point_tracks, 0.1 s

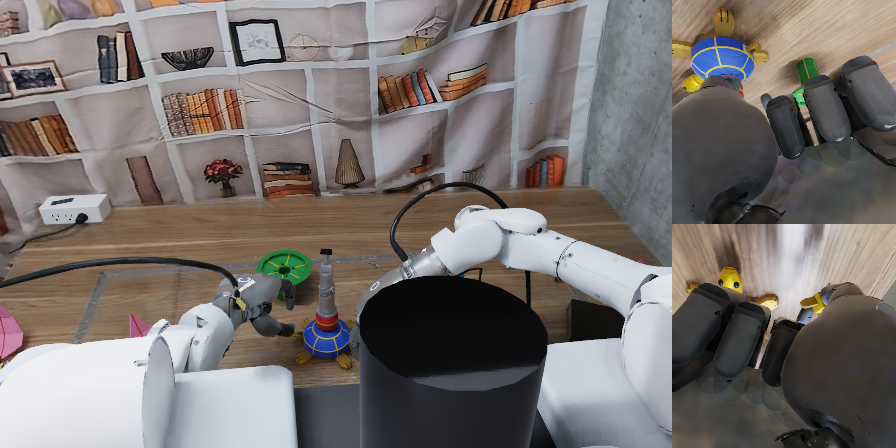R 74 242 942, 7 97 23, 88 4 -47, 10, tips -28 -163 222, -27 -181 225, -7 -148 128, 12 -151 122, 32 -151 116. L -82 164 965, 31 60 74, -17 -73 66, 30, tips -41 149 231, -42 187 231, -12 147 136, 10 150 133, 29 151 125. Camera 813, 0 -81 -59
0: (375.0, 299.0, 0.915)
1: (371.1, 363.1, 0.949)
2: (387.0, 366.0, 0.935)
3: (-0.028, -0.163, 0.222)
4: (-0.027, -0.181, 0.225)
5: (-0.007, -0.148, 0.128)
6: (0.012, -0.151, 0.122)
7: (0.032, -0.151, 0.116)
10: (261.3, 281.9, 0.876)
11: (287.7, 305.4, 0.982)
12: (290.7, 329.3, 0.949)
13: (-0.041, 0.149, 0.231)
14: (-0.042, 0.187, 0.231)
15: (-0.012, 0.147, 0.136)
16: (0.010, 0.150, 0.133)
17: (0.029, 0.151, 0.125)

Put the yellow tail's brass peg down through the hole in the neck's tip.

0: (360.2, 289.6, 0.932)
1: (363.5, 356.5, 0.952)
2: (373.6, 357.5, 0.941)
3: (-0.028, -0.162, 0.223)
10: (274.9, 291.6, 0.851)
11: (295.8, 309.8, 0.962)
12: (297.3, 335.5, 0.934)
